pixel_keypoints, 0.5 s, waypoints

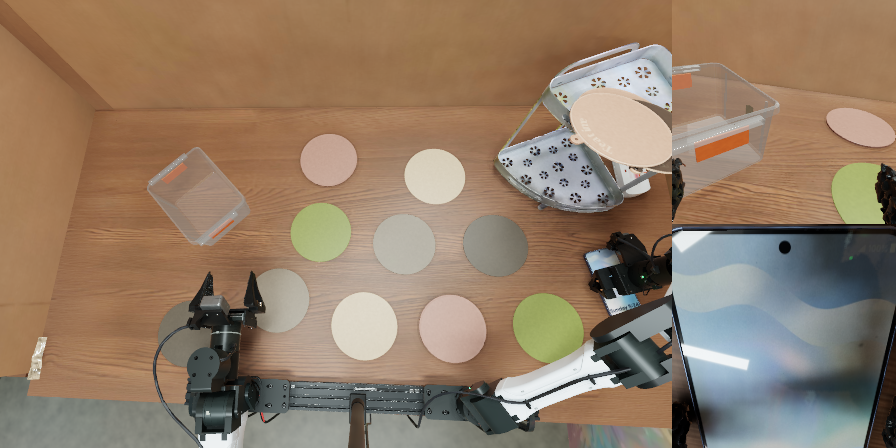R 666 135 888, 6 27 96, 97 -25 1, 91. L -220 117 782, -1 -93 36, 98 -7 -17, 92. Camera 945, -6 -27 -96

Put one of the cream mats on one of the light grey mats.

R829568426762589439815570434 L389674479421582484372586485
